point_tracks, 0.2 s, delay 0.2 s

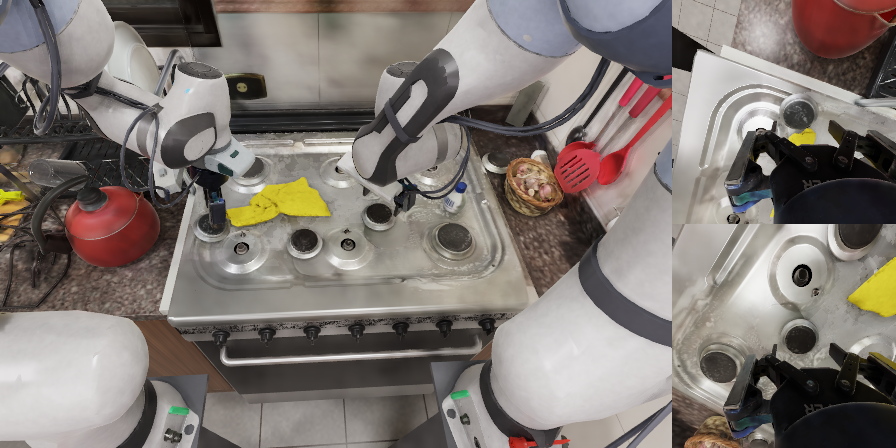R 107 -47 865, -3 59 81, -75 -55 38, 88. L -282 -25 836, -20 64 74, -39 -74 54, 88. Camera 719, 3 -59 -80
0: (388.2, 168.1, 0.768)
1: (399.5, 216.5, 0.844)
2: (363.5, 192.6, 0.885)
10: (209.8, 174.2, 0.747)
11: (208.2, 196.7, 0.865)
12: (218.0, 231.0, 0.806)

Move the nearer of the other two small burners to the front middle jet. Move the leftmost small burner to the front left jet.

0: (387.2, 174.1, 0.783)
1: (396.6, 220.1, 0.861)
2: (364.5, 198.4, 0.898)
10: (212.1, 180.5, 0.760)
11: (208.6, 204.1, 0.873)
12: (217.6, 234.8, 0.820)
